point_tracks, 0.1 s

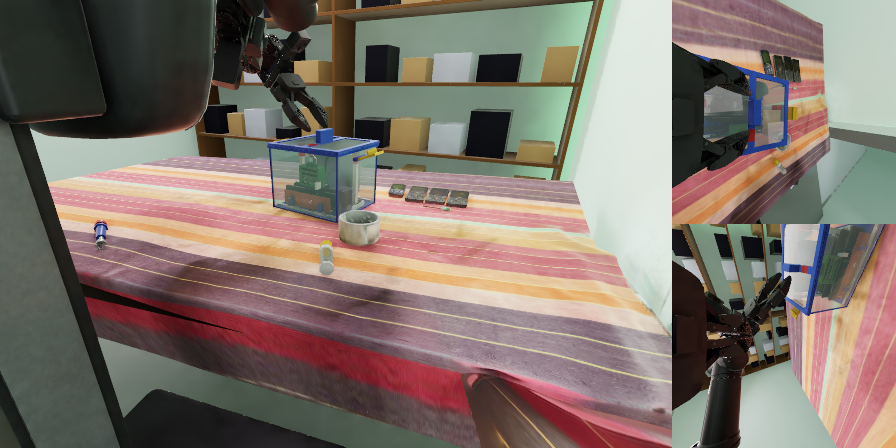R -196 -352 793, -15 5 99, -97 -19 -13, 0. L -48 -251 915, 57 81 -9, -57 31 -76, 68. Camera 321, 0 -93 -38
0: (243.8, 39.3, 0.674)
1: (254.3, 70.5, 0.794)
2: (245.5, 68.3, 0.792)
10: (292.1, 93.2, 0.927)
11: (307.3, 130.4, 0.882)
12: (327.5, 127.0, 0.949)

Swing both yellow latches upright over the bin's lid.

0: (243.9, 39.4, 0.674)
1: (254.4, 70.5, 0.794)
2: (245.5, 68.3, 0.792)
10: (289.5, 88.4, 0.928)
11: (305.1, 125.2, 0.885)
12: (324.6, 122.3, 0.949)
